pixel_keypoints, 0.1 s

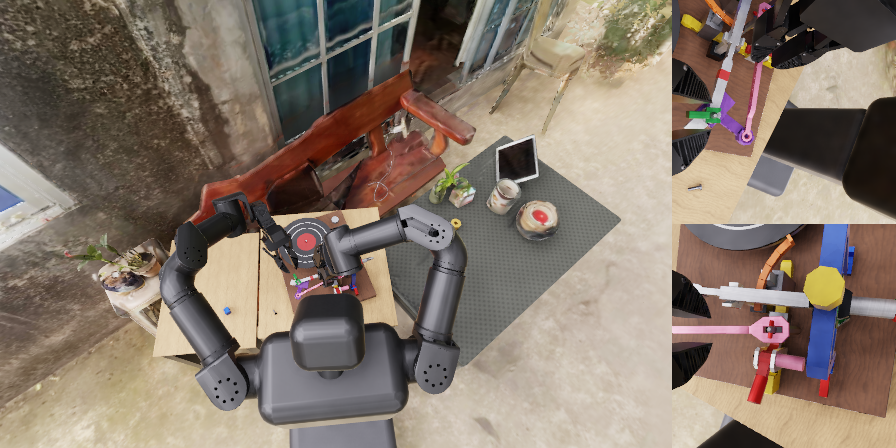R -40 198 1188, -13 54 83, 44 78 -44, 20. L -158 152 1180, 39 85 37, -83 49 -27, 22. Camera 1300, -2 -49 -87

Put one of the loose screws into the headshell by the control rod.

R493558487485571491492590487 L440522500449571499461559501
